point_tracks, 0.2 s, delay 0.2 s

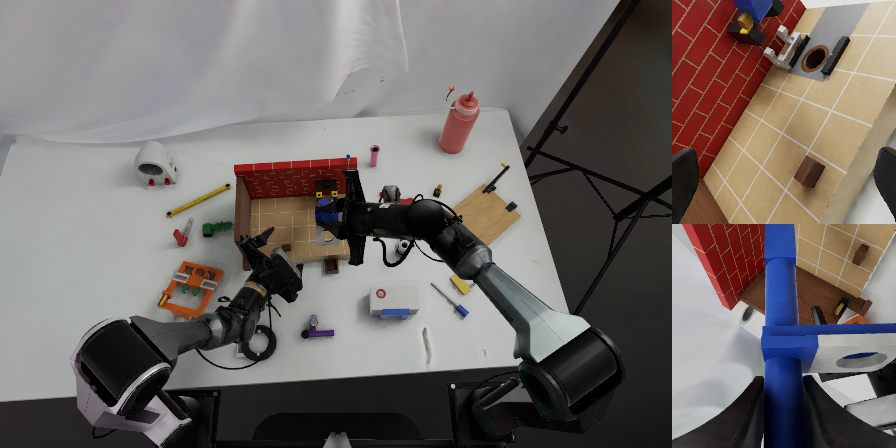R -21 -15 761, -75 -7 66, 6 98 17, 20. L -115 58 898, 30 -55 78, 56 77 32, 100. Camera 940, -1 -42 -91
0: (377.7, 219.7, 0.682)
1: (324.0, 205.1, 0.757)
2: (325.4, 226.3, 0.764)
10: (259.3, 287.1, 0.804)
11: (299.6, 270.6, 0.917)
12: (266.9, 229.8, 0.879)

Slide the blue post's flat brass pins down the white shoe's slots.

0: (375.3, 225.6, 0.711)
1: (325.4, 217.0, 0.791)
2: (326.0, 227.2, 0.794)
10: (259.3, 287.1, 0.804)
11: (299.6, 270.5, 0.918)
12: (266.9, 229.7, 0.879)
